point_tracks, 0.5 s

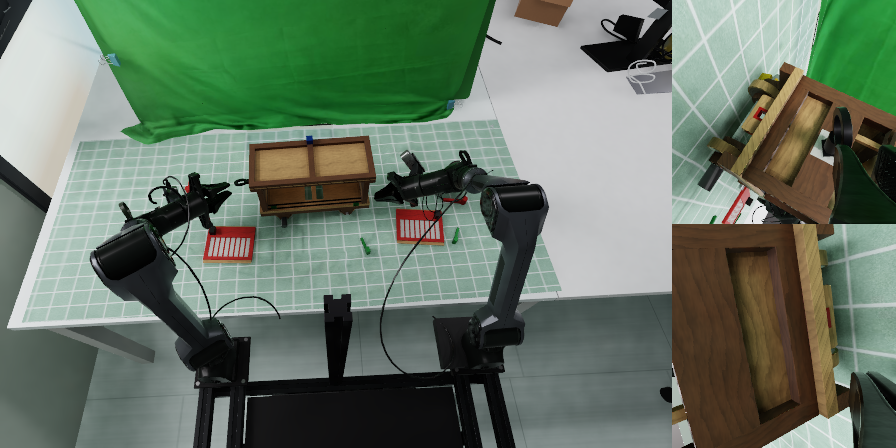R 121 -77 1053, -81 18 55, 57 46 68, 0. L -281 -86 968, 62 -46 64, -5 -84 -55, 17. Camera 951, 1 -48 -88
0: (421.0, 185.3, 0.987)
1: (378.2, 193.9, 1.046)
2: (381.8, 197.7, 1.060)
10: (182.8, 210.4, 0.891)
11: (222.8, 183.2, 0.958)
12: (225.8, 196.2, 0.978)

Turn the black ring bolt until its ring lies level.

0: (431.0, 182.4, 0.967)
1: (387.3, 190.6, 1.030)
2: (390.9, 194.1, 1.044)
10: (179.4, 201.8, 0.869)
11: (223.2, 178.2, 0.938)
12: (225.6, 192.4, 0.956)
